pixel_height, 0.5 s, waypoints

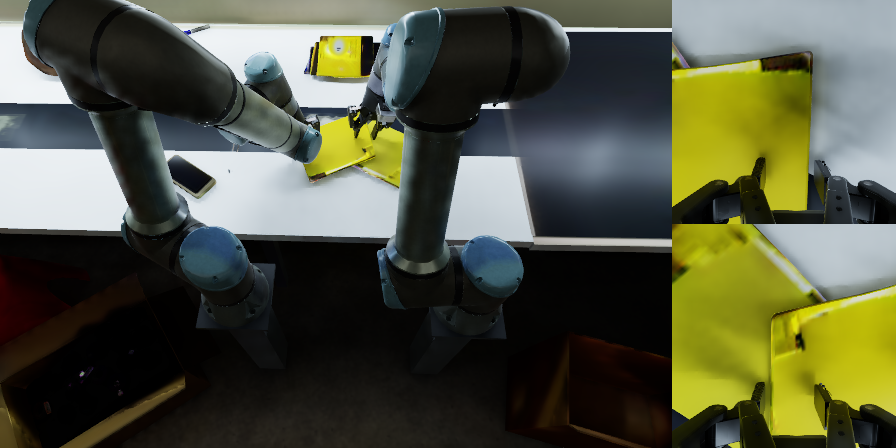R 65 943 812, -22 97 -4, -96 -22 -16, 48. L -105 952 769, 21 98 7, -92 22 -33, 48. Camera 970, -1 87 49, 100 2 0

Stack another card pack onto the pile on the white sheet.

R363134025500500500499 L306148019500500500499
